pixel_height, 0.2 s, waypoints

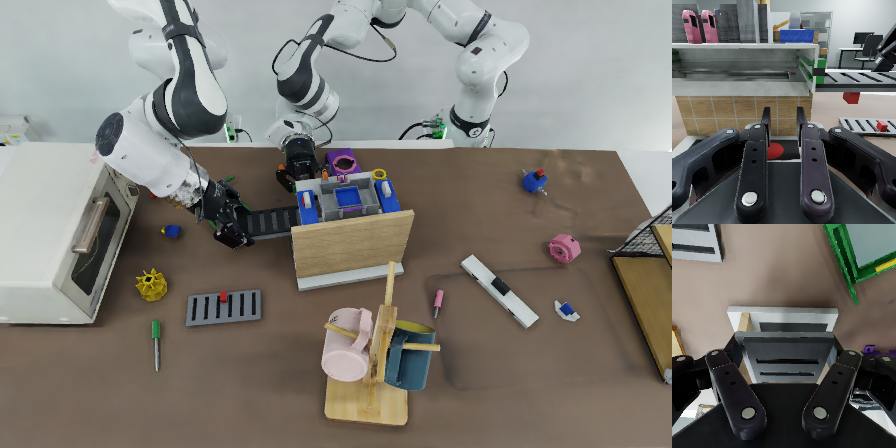R -170 748 519, 50 86 8, -19 2 98, 73. L -47 760 618, 19 0 -98, -98 0 -19, 27. Camera 884, 2 81 58, 100 -2 0

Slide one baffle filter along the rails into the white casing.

R273225138501499499461 L309198124500500500499
